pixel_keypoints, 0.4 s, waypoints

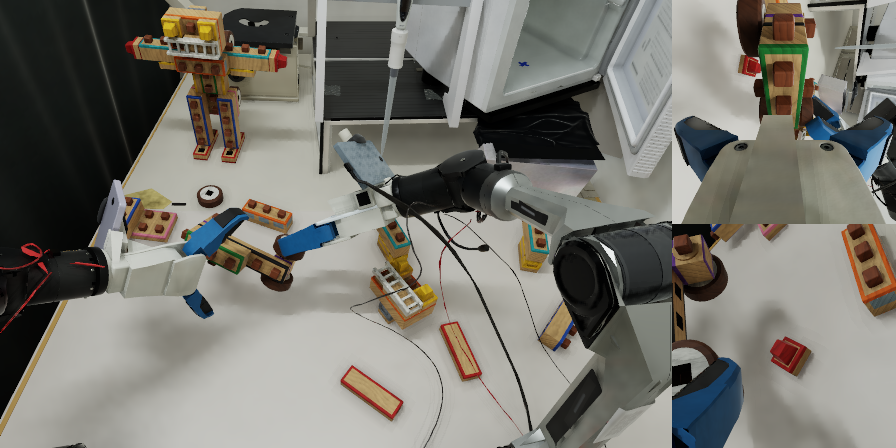R -67 26 737, -85 25 46, 43 -20 88, 47. L -158 57 702, 64 -5 77, 38 -85 -37, 29. Camera 705, 5 -66 -75

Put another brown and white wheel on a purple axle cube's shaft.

R522513506453549530460544478 L322557485400528490396545476
